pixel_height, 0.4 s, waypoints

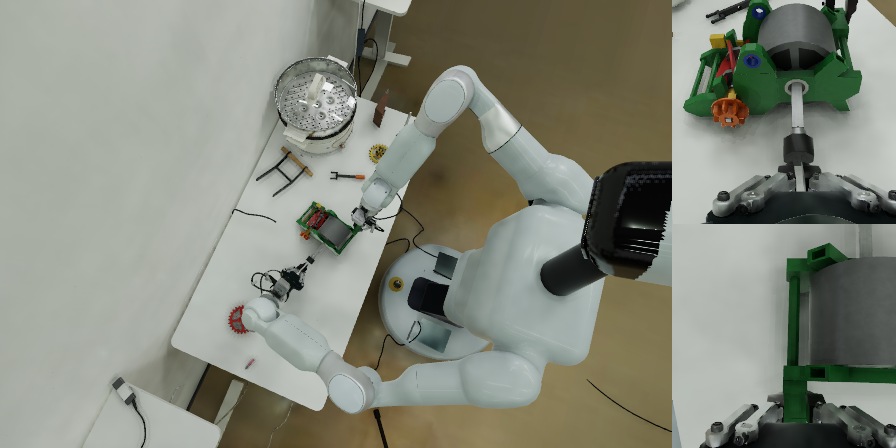R 78 1290 286, -17 97 -19, -78 -1 63, 20. L -113 1281 151, 40 71 58, 77 8 -63, 8. Camera 1336, 0 97 23, 100 0 0

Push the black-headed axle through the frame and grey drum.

R358229046500500500480 L306265054500500500492
